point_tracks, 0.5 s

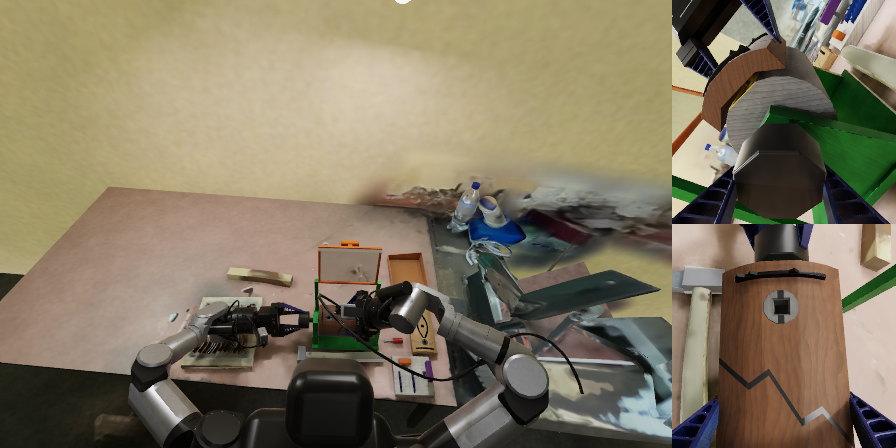R 38 303 989, -59 34 73, 2 -90 44, 84. L -112 323 1040, 100 2 0, -2 95 33, 54. Camera 1077, 3 -70 -71
0: (373.3, 313.8, 0.901)
1: (347.8, 335.7, 0.966)
2: (348.0, 302.2, 1.012)
10: (267.3, 319.2, 1.040)
11: (303.0, 329.1, 1.053)
12: (302.8, 310.5, 1.028)

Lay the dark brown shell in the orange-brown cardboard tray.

0: (374.5, 312.5, 0.879)
1: (348.3, 330.9, 0.949)
2: (348.5, 304.6, 0.984)
10: (267.2, 319.1, 1.040)
11: (303.0, 326.1, 1.049)
12: (302.8, 313.7, 1.032)
